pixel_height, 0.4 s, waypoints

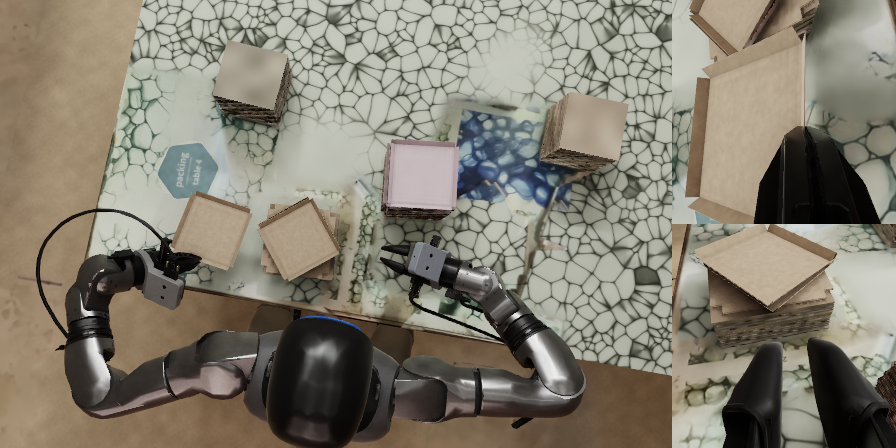R 88 1096 53, -88 39 28, 31 1 95, 13. L -232 1105 43, 73 66 18, -27 52 -81, 0. Camera 1201, 0 100 9, 100 0 0

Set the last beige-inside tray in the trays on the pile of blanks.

R387253106500501500501 L197247111504513496499
